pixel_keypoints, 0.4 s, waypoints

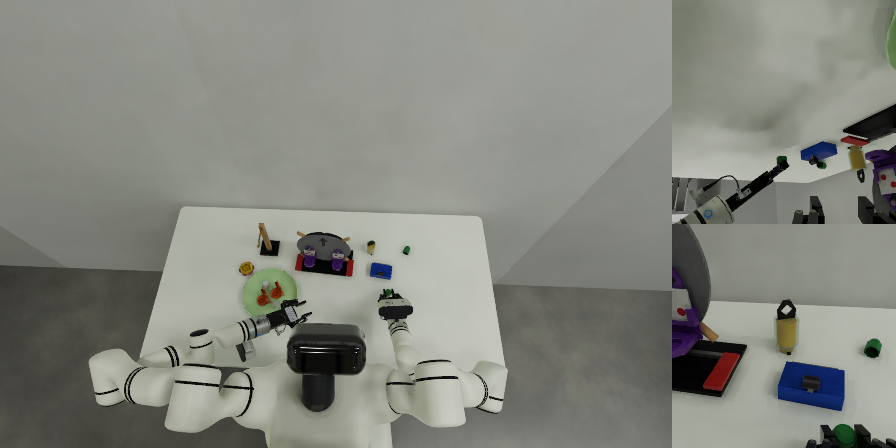R 180 237 1331, -4 -44 90, 100 -6 2, 21. L -98 263 1195, 77 -16 62, -47 -80 37, 33. Camera 1330, -1 -49 -87

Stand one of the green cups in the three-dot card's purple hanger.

R550631465534602468540602472 L430612551465601538469622526
